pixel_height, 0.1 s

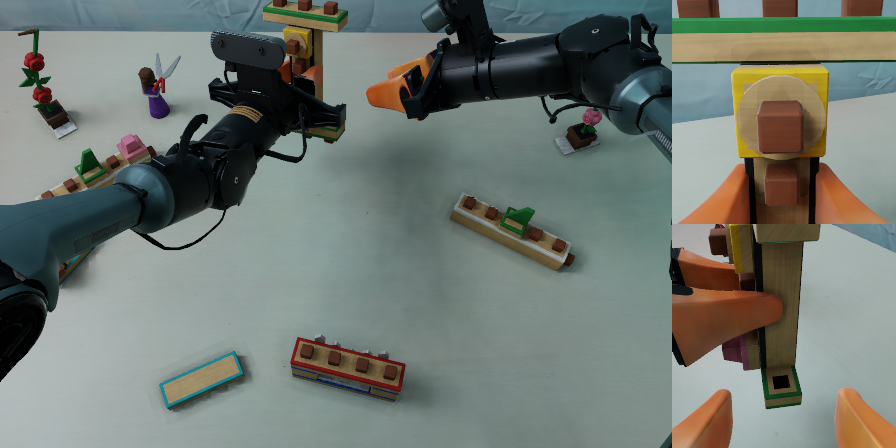R 76 507 464, -78 54 32, 53 31 79, 53. L -30 527 497, 37 30 88, 93 -13 -35, 31. Camera 706, 2 88 48, 100 -2 0

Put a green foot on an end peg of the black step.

R391085199500500500501 L294070187493490478469
